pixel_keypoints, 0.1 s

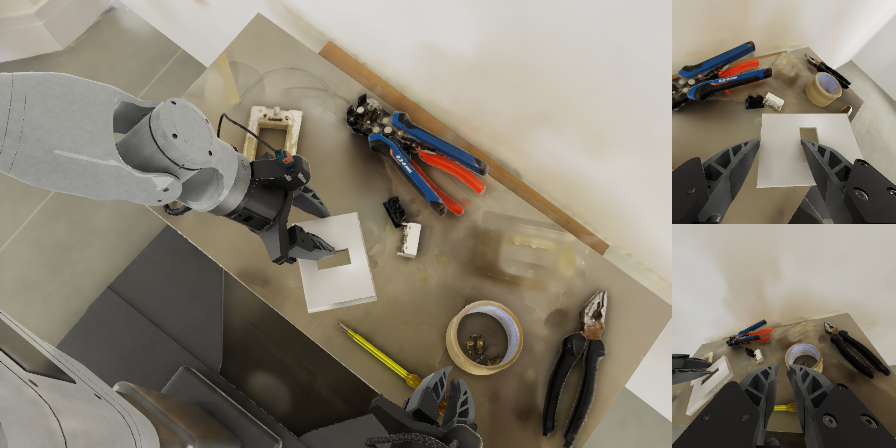R 125 176 931, 36 -61 71, 76 63 15, 15. L -14 10 1045, 67 33 67, 14 82 -55, 50. Camera 1105, 0 -26 -97

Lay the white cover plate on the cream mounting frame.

R574858497596722500617746498 L400444509471508521469480497
